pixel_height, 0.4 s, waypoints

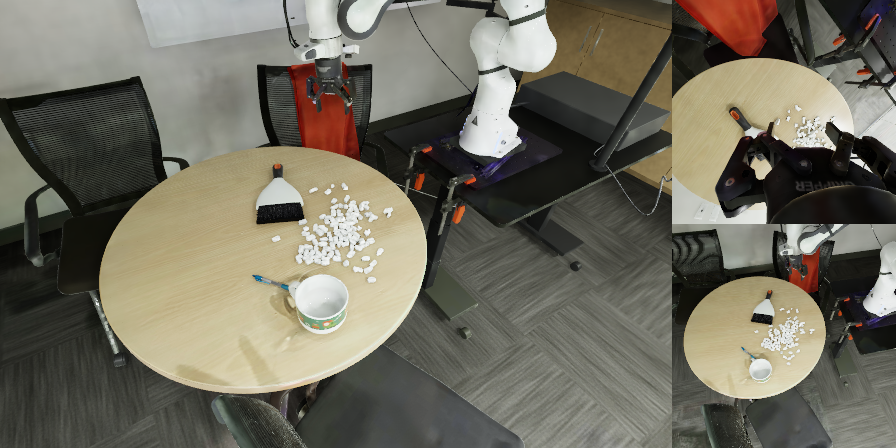R -4 539 1052, 10 99 -8, 92 -13 -38, 88. Camera 776, 1 69 72, 100 -1 0

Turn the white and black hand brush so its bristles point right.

R286147134504446513500
